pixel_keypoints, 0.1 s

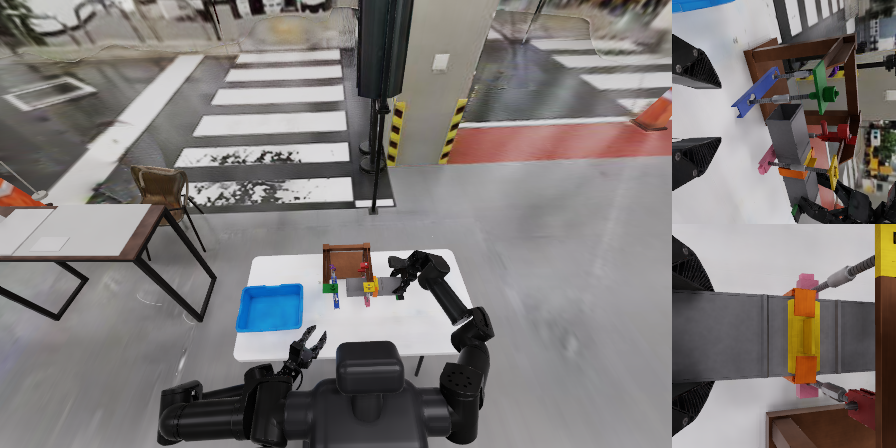R 277 299 1327, -37 61 69, -2 -76 65, 72. L -70 454 1155, 46 -41 79, 88 34 -34, 44. Camera 1376, -3 -65 -76

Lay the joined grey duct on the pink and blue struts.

R569574500556598510555584490 L468693500491666498476653502
